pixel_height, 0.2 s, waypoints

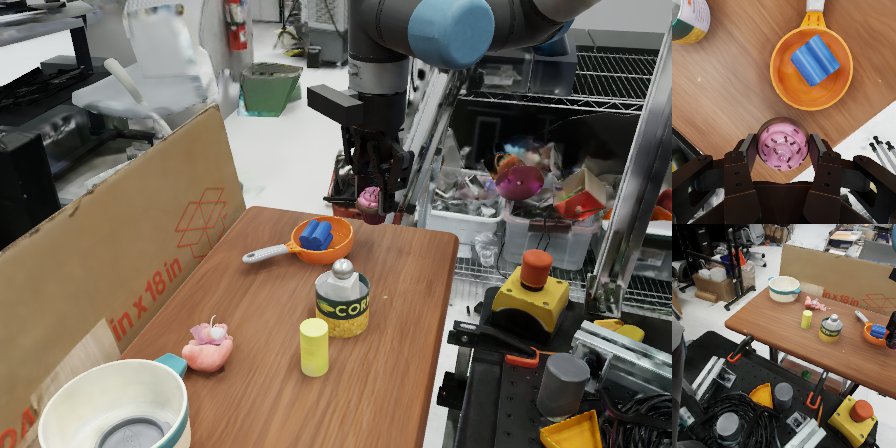R 53 375 724, 0 100 0, -53 0 85, 46. Camera 461, 0 50 86, 100 0 0

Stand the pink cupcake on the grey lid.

R319212094500500500460
